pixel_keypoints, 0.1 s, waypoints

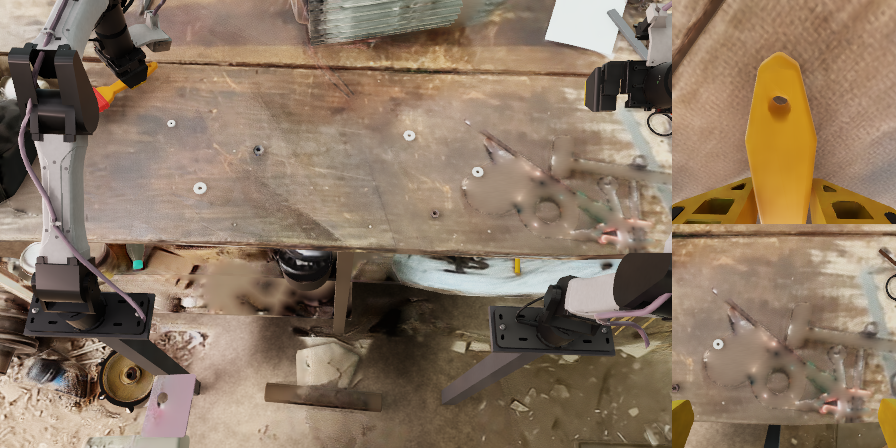R 428 -188 854, -1 -9 100, 100 0 2, 94. L -414 -292 1181, -5 48 88, 68 66 -32, 24. Camera 1011, 2 -40 -92

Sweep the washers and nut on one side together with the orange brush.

R842289500 L269199467288268478280260468
